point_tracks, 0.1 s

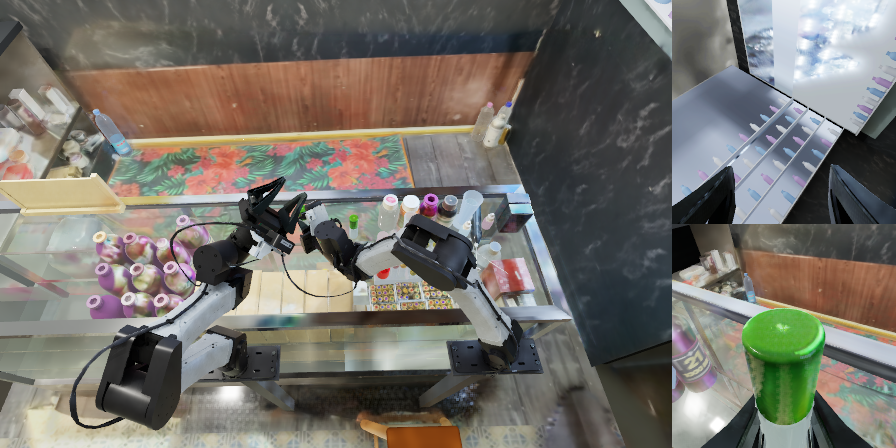R -90 -9 1016, -55 -50 66, 82 -45 35, 26. L -86 -62 680, 70 -68 -23, 64 45 62, 54. Camera 922, -3 -54 -84
0: (327.1, 243.8, 0.936)
1: (297.3, 224.6, 1.008)
2: (311.1, 217.3, 1.024)
10: (250.0, 234.3, 0.707)
11: (304.3, 200.9, 0.703)
12: (276.1, 181.2, 0.657)

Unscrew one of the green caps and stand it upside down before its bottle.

0: (329.4, 235.0, 0.898)
1: (298.2, 214.3, 0.964)
2: (304.2, 211.6, 0.974)
10: (250.0, 234.3, 0.707)
11: (304.4, 201.0, 0.703)
12: (276.0, 181.1, 0.657)
